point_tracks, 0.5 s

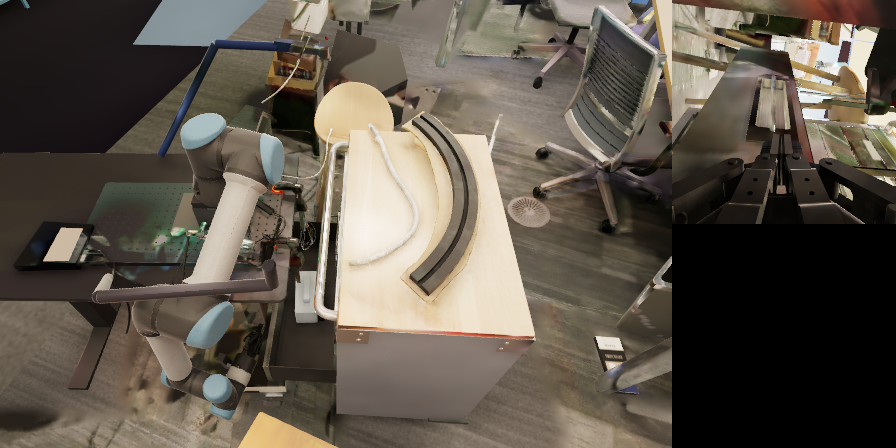R -264 367 1482, 33 -78 53, -14 -60 -79, 1. Camera 1631, 0 -63 -78
0: (245.6, 361.0, 1.419)
1: (261.7, 329.7, 1.491)
2: (260.1, 327.2, 1.474)

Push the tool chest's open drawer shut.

0: (246.9, 360.1, 1.431)
1: (264.4, 329.8, 1.503)
2: (262.6, 327.3, 1.487)
